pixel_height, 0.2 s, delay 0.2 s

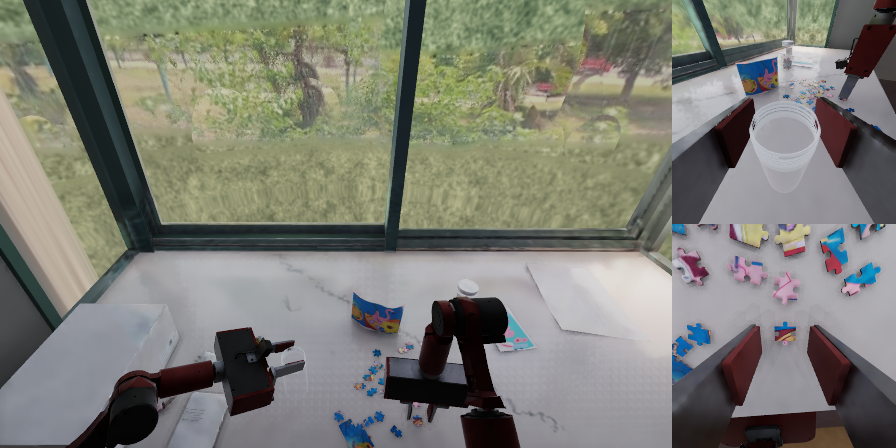R 176 692 366, 0 100 1, 99 0 -12, 37. L -92 597 434, 84 30 45, 47 0 -88, 49. Base. Camera 723, 0 52 85, 100 0 0

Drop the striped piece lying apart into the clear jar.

R419414025499500500499 L293355127500500501490
